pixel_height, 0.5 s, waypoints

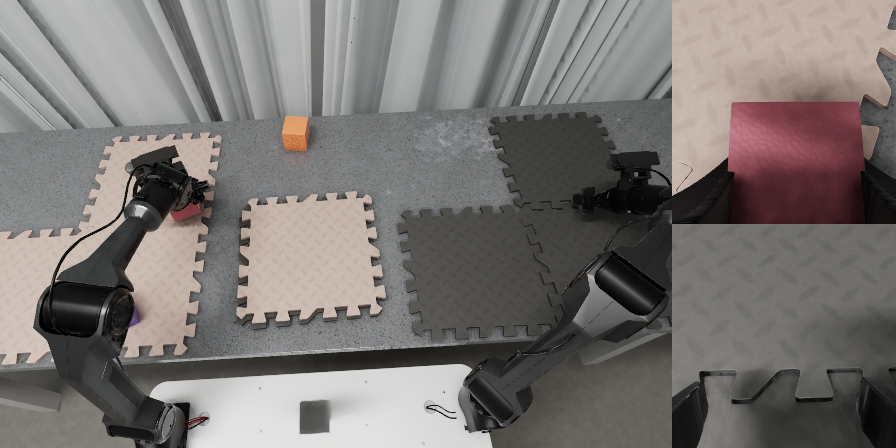R 568 746 522, -2 80 60, 100 -1 5, 87. L -361 734 522, -23 84 50, 91 0 42, 54. Camera 795, -2 85 52, 100 2 0

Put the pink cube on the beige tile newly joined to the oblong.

R599198049500500500501 L181201057501500500495
